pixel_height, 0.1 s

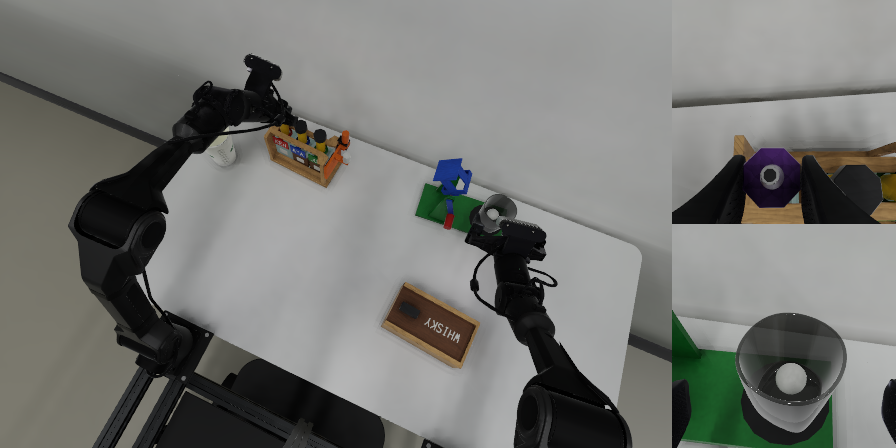R 360 761 273, 21 52 83, 97 0 -24, 99. L -121 680 518, 32 77 56, 87 -1 -49, 25. Camera 869, 0 94 34, 100 0 0

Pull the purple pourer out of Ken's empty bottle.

R502225108500500500501 L279106198500500500475
